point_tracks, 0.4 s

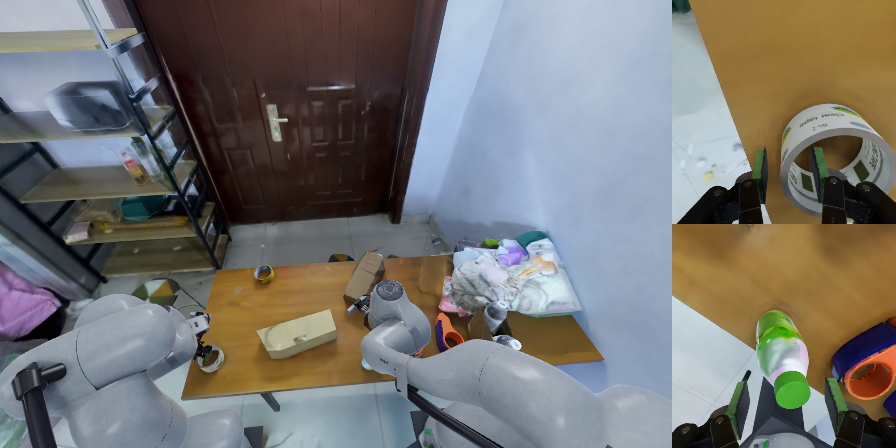R 142 408 926, 1 70 71, 71 -50 49, 70. L -519 510 1037, 1 70 71, 100 6 -8, 42. Camera 1118, -1 -70 -71
0: (381.0, 328.0, 0.841)
1: (368.8, 352.6, 0.904)
2: (385.4, 333.8, 0.948)
10: (188.4, 344.7, 0.952)
11: (208.7, 357.4, 1.035)
12: (193.3, 355.9, 1.040)

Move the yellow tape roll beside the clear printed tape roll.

0: (381.5, 328.0, 0.839)
1: (369.3, 352.6, 0.903)
2: (386.0, 333.7, 0.947)
10: (188.4, 344.7, 0.952)
11: (208.6, 357.5, 1.035)
12: (193.3, 355.9, 1.039)
